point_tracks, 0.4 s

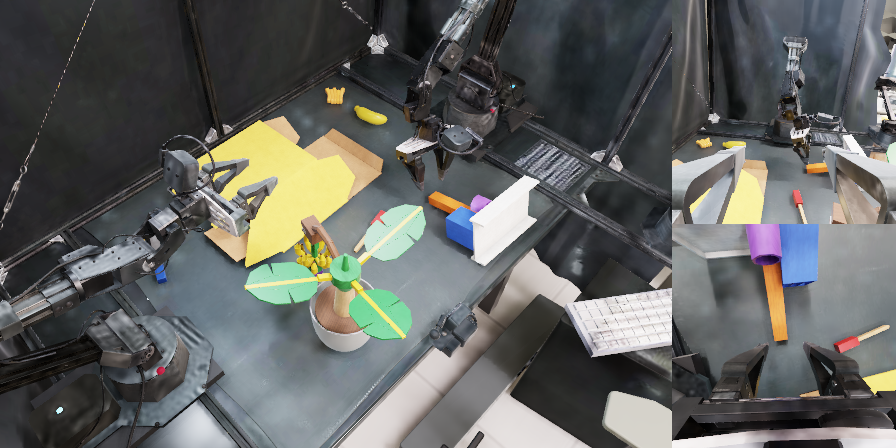R 213 -97 1181, 20 85 48, -82 41 -39, 53. L -129 -84 859, 68 -58 45, 73 47 -51, 63. Camera 918, 0 -63 -78
0: (424.4, 130.7, 1.123)
1: (442.9, 174.8, 1.195)
2: (418.5, 187.2, 1.167)
10: (198.3, 214.4, 0.805)
11: (274.0, 183.3, 0.838)
12: (241.1, 162.2, 0.879)

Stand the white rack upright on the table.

0: (424.5, 132.8, 1.125)
1: (446.3, 175.0, 1.195)
2: (423.9, 189.3, 1.166)
